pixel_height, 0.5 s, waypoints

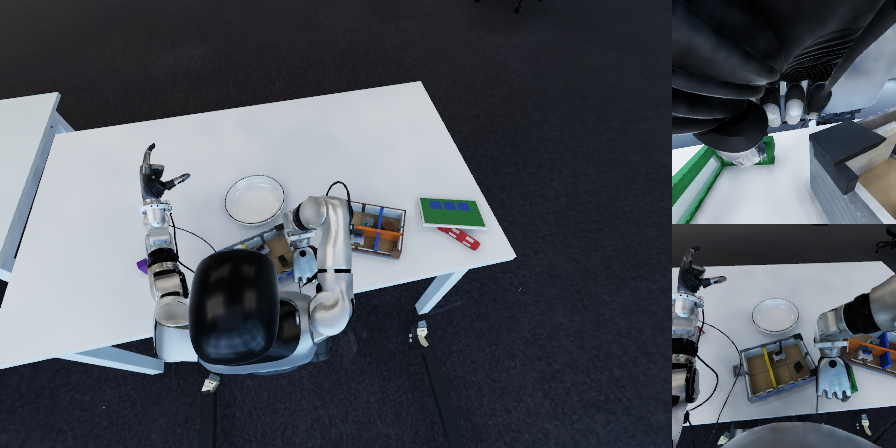R -44 802 301, 26 97 1, -9 1 100, 7, tips -9 -87 129, -10 -106 128, 0 -81 80, 14 -82 76, 29 -85 72. L -431 634 551, 60 3 80, -70 -46 54, 88, tips -18 37 135, -21 148 127, 0 80 79, 14 84 74, 31 84 74. Camera 831, 0 87 50, 100 0 0

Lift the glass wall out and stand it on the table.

R321277029499500500524t497510504i498490504m500500500 L172163197500500500500
